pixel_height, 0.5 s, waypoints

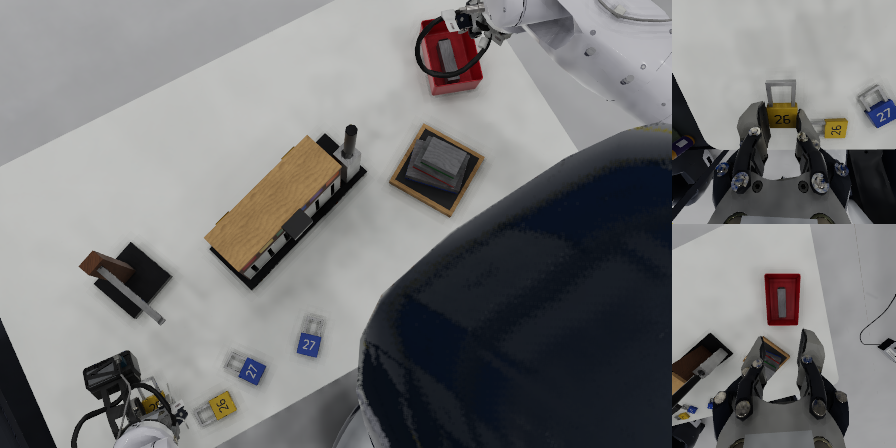R 205 816 454, -6 94 34, 99 1 16, 42. L -273 972 -96, -20 94 27, 91 8 41, 34. Camera 1023, 0 98 19, 100 0 0

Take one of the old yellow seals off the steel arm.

R477024207500500500499 L138404029470511481466
